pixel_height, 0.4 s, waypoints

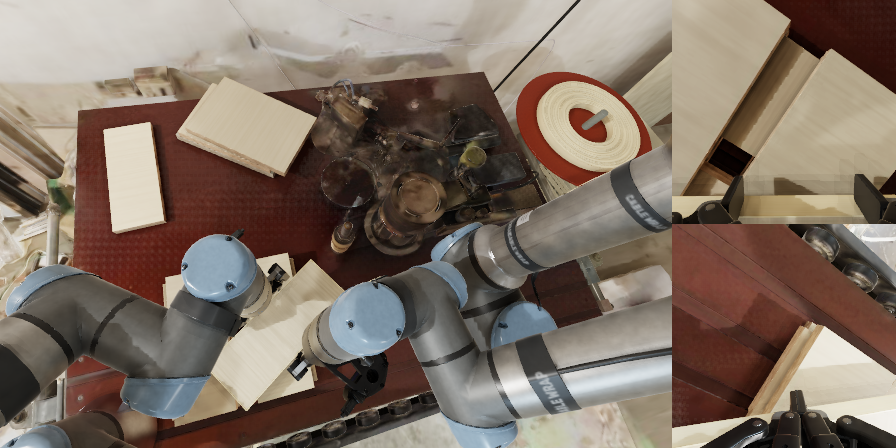R 20 659 -22, -19 97 -15, -66 -24 -72, 1. L -78 672 65, 5 100 -4, 68 0 74, 86. Camera 747, 10 93 34, 99 -11 0

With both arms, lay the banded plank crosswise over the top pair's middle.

R288355089501520502499 L253304073499519500501
